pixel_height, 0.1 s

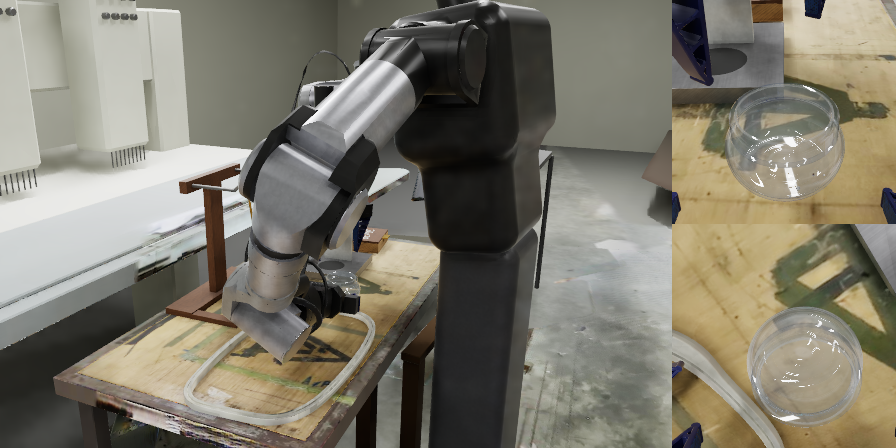R 3 396 1083, -2 100 0, 81 1 59, 89. L -12 455 1020, 33 21 92, 94 0 -33, 96. Camera 497, 0 30 95, 100 0 0

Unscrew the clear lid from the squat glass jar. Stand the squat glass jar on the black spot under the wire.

R338253097500501498499 L329292042500500500501
